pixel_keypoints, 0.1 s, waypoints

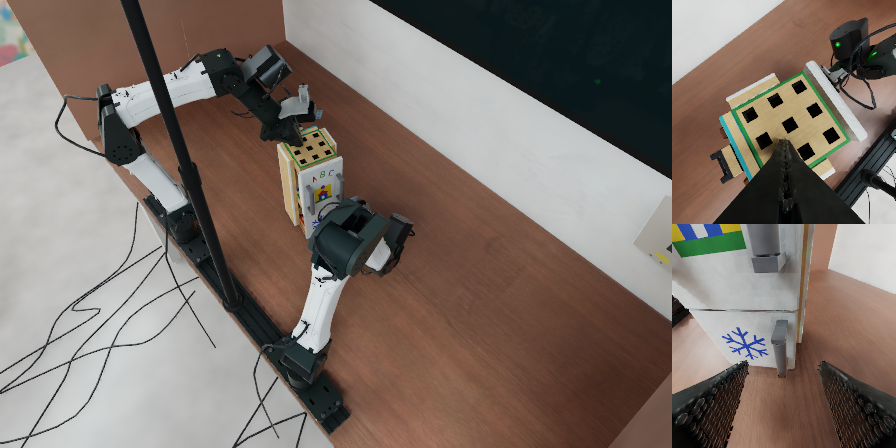R 22 -2 1242, -55 -45 71, 83 -42 37, 74. L -87 -193 1107, 56 51 65, -6 81 -58, 0. Camera 1070, 0 -59 -81

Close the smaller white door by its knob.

R541537483497516482529490483 L432336519460393522461384522
